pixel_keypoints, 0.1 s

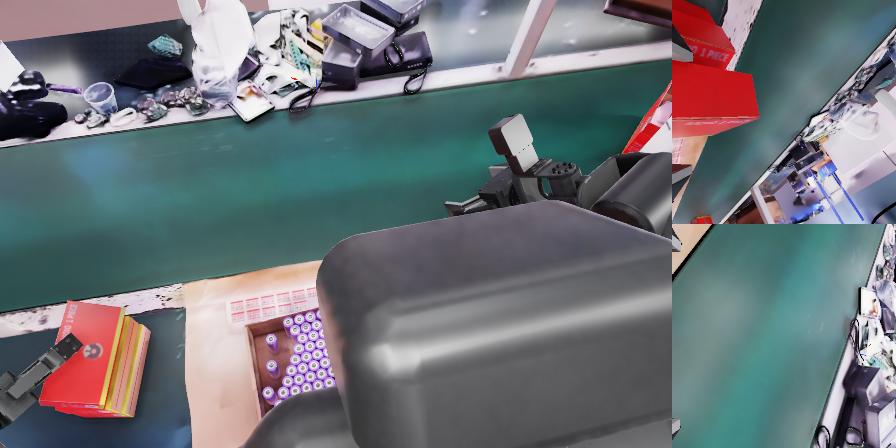R 227 -59 837, -46 -12 88, 76 -56 33, 107. L -400 183 704, 43 -53 73, 64 -38 -66, 75. Camera 852, 0 -49 -87

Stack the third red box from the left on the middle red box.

R682456500 L158780513244670507226693515
